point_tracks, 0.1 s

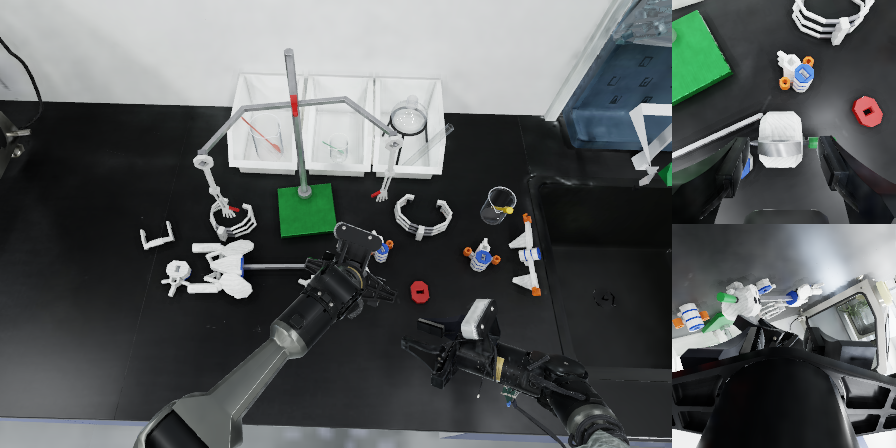R 133 181 714, -83 -18 53, -55 43 -71, 34. L 36 96 811, 19 1 98, 92 35 -18, 59. Camera 839, 0 -47 -88
0: (492.1, 359.9, 0.650)
1: (424.1, 324.7, 0.733)
2: (410.2, 344.9, 0.695)
10: (344.4, 283.4, 0.693)
11: (375.2, 283.5, 0.804)
12: (335.8, 267.7, 0.818)

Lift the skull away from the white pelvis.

0: (491.9, 359.9, 0.651)
1: (423.8, 324.9, 0.733)
2: (410.1, 344.9, 0.695)
10: (343.3, 280.9, 0.695)
11: (364.0, 276.3, 0.809)
12: (344.9, 268.9, 0.816)
